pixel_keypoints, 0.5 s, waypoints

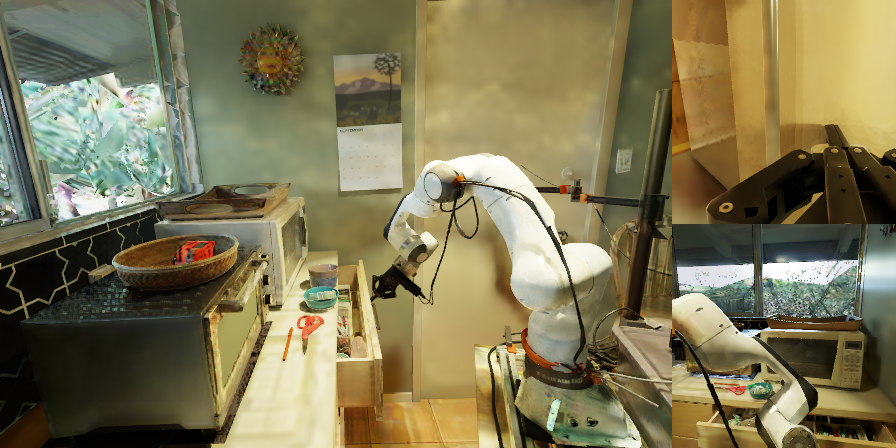R 147 304 1319, -66 73 19, -75 -64 -15, 0. Camera 740, -4 -97 -22

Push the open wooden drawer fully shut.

R530582498513616496507608495
